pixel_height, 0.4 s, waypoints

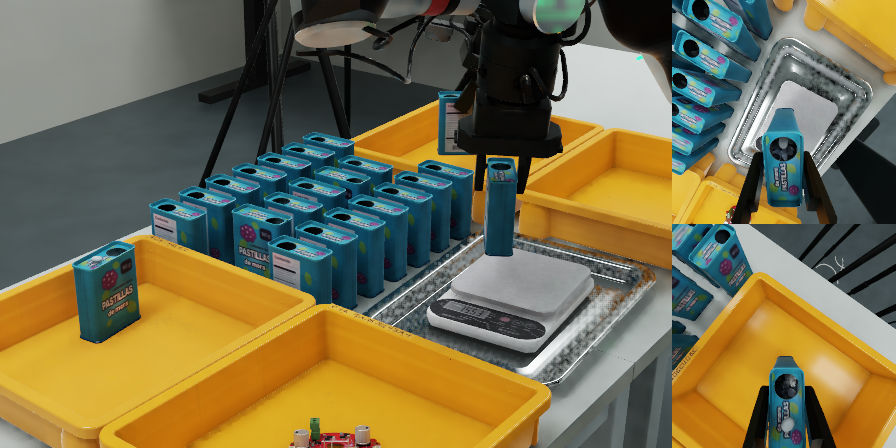R 200 541 1708, -52 85 1, 2 0 100, 34. L 198 498 1250, 3 93 37, 100 0 -8, 34. Camera 668, 0 41 91, 100 0 0

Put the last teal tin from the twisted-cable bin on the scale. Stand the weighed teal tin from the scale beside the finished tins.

R461098129500500500491 L500179171500500500492
